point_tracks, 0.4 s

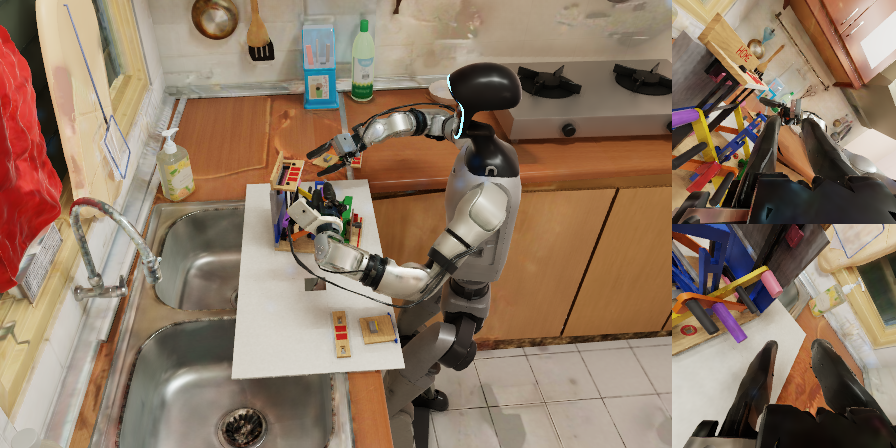R -46 -148 1436, -87 46 15, -45 -89 11, 36. L -30 -73 1236, -10 -78 61, 66 -51 -55, 22. Camera 919, 0 -77 -64
0: (359.5, 141.7, 1.418)
1: (322.5, 174.7, 1.433)
2: (312.5, 155.2, 1.440)
10: (326.8, 234.5, 1.162)
11: (328.4, 184.9, 1.224)
12: (315.7, 195.6, 1.247)

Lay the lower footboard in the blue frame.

0: (359.5, 141.7, 1.426)
1: (320.4, 171.8, 1.442)
2: (312.5, 151.8, 1.454)
10: (326.8, 221.7, 1.162)
11: (332.1, 173.1, 1.225)
12: (317.2, 182.2, 1.246)
